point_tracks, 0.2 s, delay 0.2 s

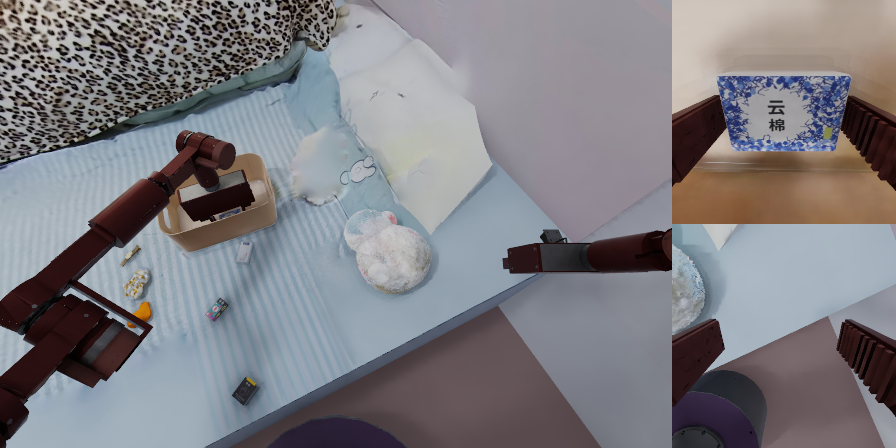R 380 77 629, 1 18 98, 100 0 -1, 76. L -291 -11 894, 1 50 86, 92 -34 19, 74. Base. Head 0 60. Camera 784, 0 -50 -87
0: (573.3, 259.1, 0.511)
1: (504.6, 263.4, 0.630)
2: (553.9, 263.3, 0.629)
10: (217.6, 195.1, 0.791)
11: (248.3, 214.4, 0.903)
12: (215.1, 225.8, 0.886)
base: (0.000, 0.000, 0.000)
head: (0.001, 1.051)

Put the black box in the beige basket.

0: (573.4, 259.2, 0.511)
1: (504.7, 263.5, 0.630)
2: (553.9, 263.4, 0.629)
10: (217.5, 190.2, 0.772)
11: (248.8, 210.6, 0.884)
12: (215.2, 221.9, 0.868)
base: (0.000, 0.000, -0.001)
head: (0.000, 1.051)
